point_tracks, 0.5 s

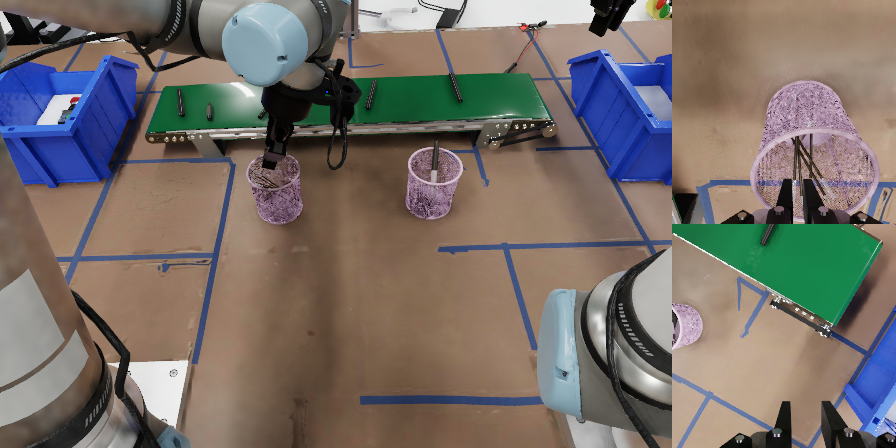R 379 -281 622, 0 59 80, 85 -42 31, 23. L -112 -106 743, -31 60 73, 2 78 -63, 9. Camera 614, -3 -63 -78
0: (654.7, -72.7, 0.526)
1: (595.4, 28.4, 0.615)
2: (615.7, 19.8, 0.629)
10: (286.1, 103.8, 0.655)
11: (268.9, 167.1, 0.734)
12: (270.2, 155.2, 0.752)

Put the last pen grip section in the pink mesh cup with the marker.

0: (654.3, -72.5, 0.526)
1: (595.2, 28.5, 0.616)
2: (615.4, 20.0, 0.629)
10: (268.3, 75.8, 0.623)
11: (261.6, 147.4, 0.706)
12: (259.0, 128.5, 0.729)
